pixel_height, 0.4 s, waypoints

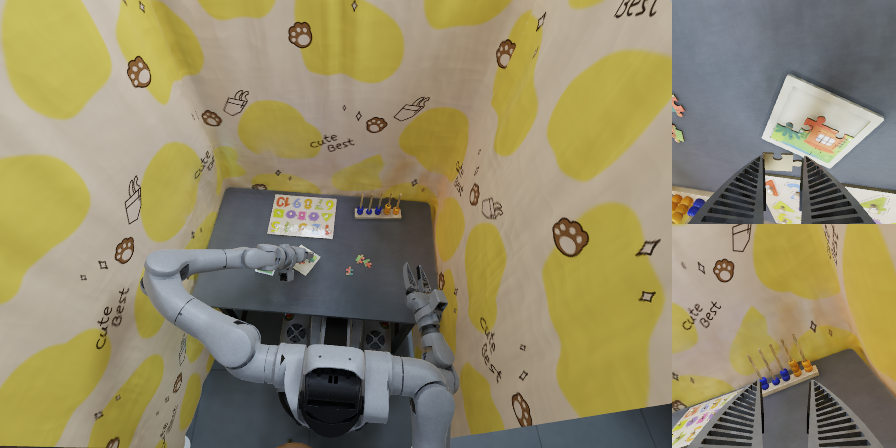R 310 1171 563, -8 17 98, 91 41 0, 47. L -92 1316 693, 34 81 48, -94 25 25, 36. Camera 1384, 2 84 54, 100 -2 0

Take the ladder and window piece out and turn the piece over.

R413268213500500500501 L317256065484463472496
